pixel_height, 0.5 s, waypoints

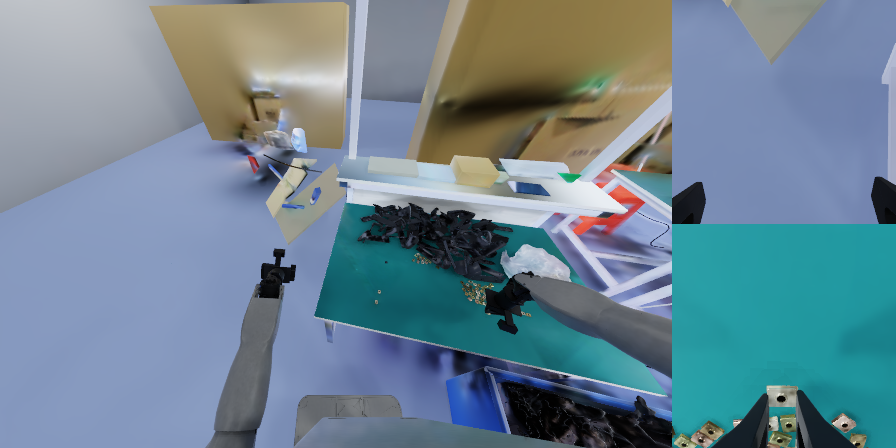R 599 770 262, 2 100 -2, -92 3 40, 14. L -245 734 438, -11 62 78, 99 17 1, 89. Base. Camera 817, 0 72 69, 100 0 0

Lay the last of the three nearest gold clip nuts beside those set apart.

R438295045501534500496 L281267083500500500499 B500500500
